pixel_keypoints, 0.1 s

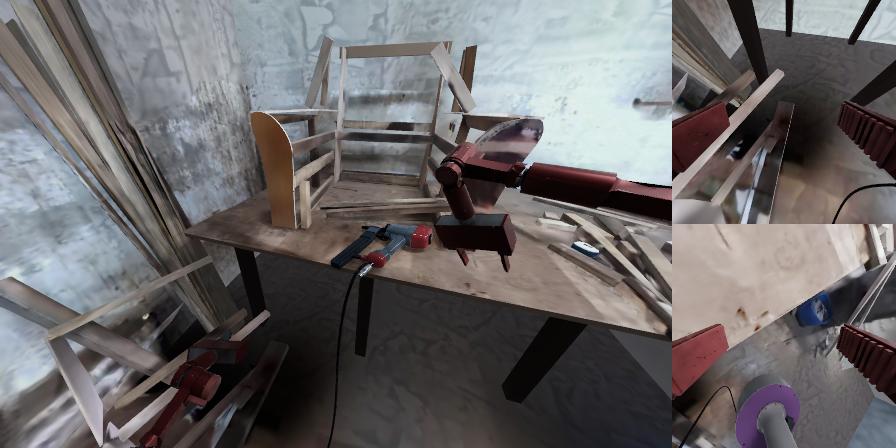R 415 108 600, 54 75 38, 57 1 -82, 92. L -393 455 841, 1 22 98, 100 3 -1, 92. Base. Head 0 28. Camera 512, 0 -88 -48

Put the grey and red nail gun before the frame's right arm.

R635511500628554495670563506 L384690500414674500386673500 B509504505 E500501
